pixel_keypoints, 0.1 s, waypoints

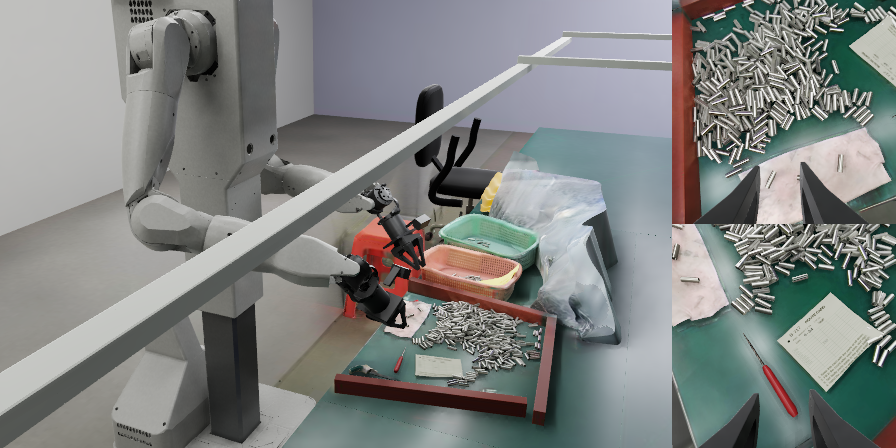R 143 230 1556, 52 59 62, 64 21 -74, 32. L 224 108 1787, 52 84 -15, -68 30 -67, 25. Base. Camera 873, 0 -94 -34

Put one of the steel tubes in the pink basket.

R541616500553650502569659508 L554516494574575496582568493 B500500500
